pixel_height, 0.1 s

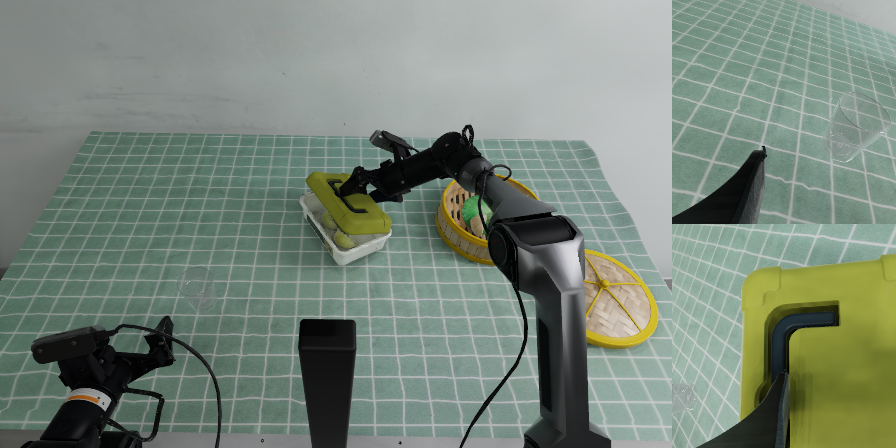R 52 639 634, -71 67 21, 69 61 39, 87. L -306 609 304, -2 39 92, 97 -22 11, 100. Camera 739, 0 76 65, 100 -1 0

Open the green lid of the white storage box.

R362191110490504516486 L133332130
